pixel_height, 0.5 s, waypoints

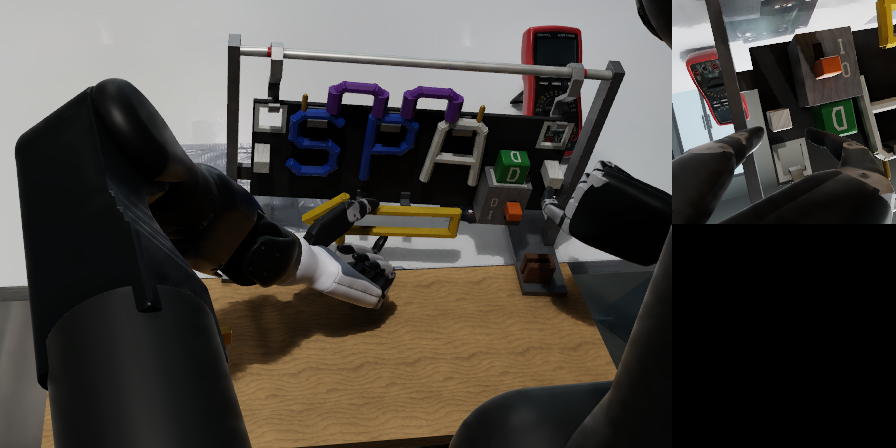R 311 577 666, -26 35 90, -96 -20 -20, 30, tips -6 87 169, -6 140 177, -16 96 119, -34 97 119, -51 98 109. L 116 648 670, 64 -13 76, 33 94 -12, 43, tips -14 88 171, -15 153 177, 1 103 122, 22 107 121, 38 110 118. Camera 719, 7 70 71, 99 -10 0

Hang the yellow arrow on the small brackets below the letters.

R564192142500500500504t500501500i500500500 L380220072503500500457t500500500
